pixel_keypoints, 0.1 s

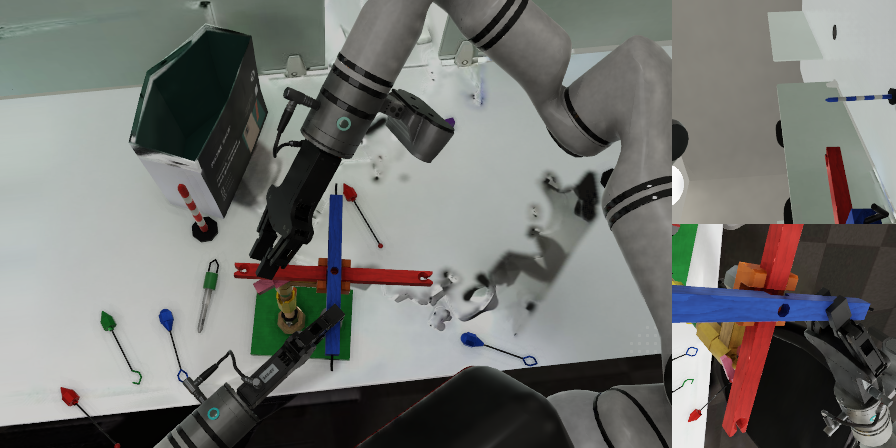R -72 33 639, -47 81 35, 31 52 -80, 28. L -5 110 720, 72 -63 29, -7 35 93, 14. Camera 1017, 0 -36 -93

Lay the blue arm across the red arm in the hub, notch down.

R483400500426527503436570497 L418750503495644494496638512
